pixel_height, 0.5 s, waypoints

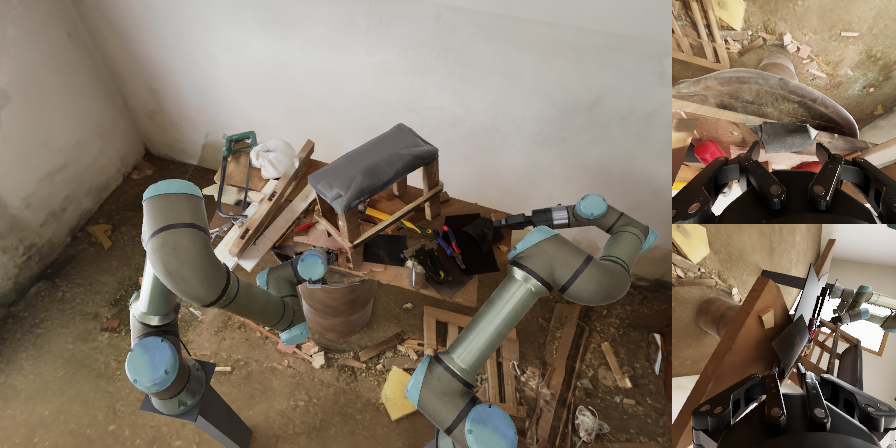R 560 1191 847, -93 35 10, -37 -86 -34, 31. L -65 1214 743, 0 79 61, -100 0 0, 88. Camera 1231, 0 81 58, 100 0 0

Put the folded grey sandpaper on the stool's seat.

R495224042500500500499 L317253010500500500500
